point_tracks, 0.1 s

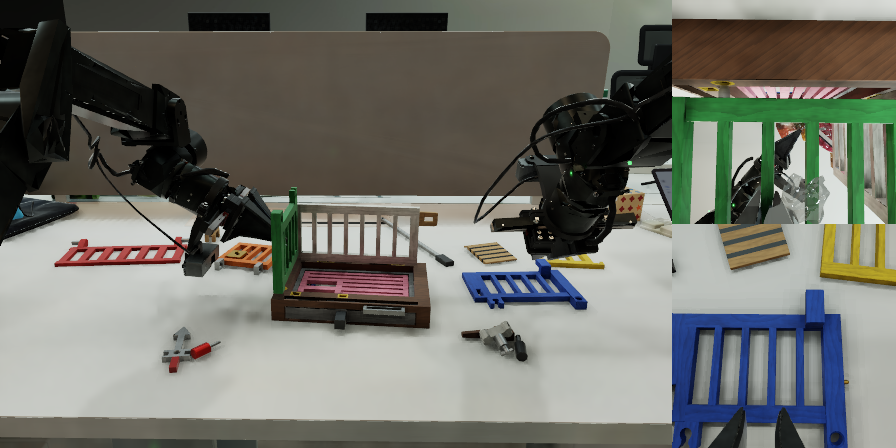R 270 40 737, 0 52 86, 100 -2 1, 18. L -74 14 731, 87 49 7, 10 -32 94, 6. Camera 343, 0 -95 -32
0: (576.3, 204.4, 0.634)
1: (528.8, 254.9, 0.737)
2: (557.6, 254.3, 0.737)
10: (196.4, 189.6, 0.722)
11: (280.9, 231.8, 0.743)
12: (276.9, 238.6, 0.718)

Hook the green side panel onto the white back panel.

0: (576.4, 204.6, 0.634)
1: (529.1, 255.1, 0.737)
2: (557.4, 254.5, 0.737)
10: (195.4, 190.5, 0.723)
11: (279.1, 233.9, 0.741)
12: (275.9, 239.2, 0.722)
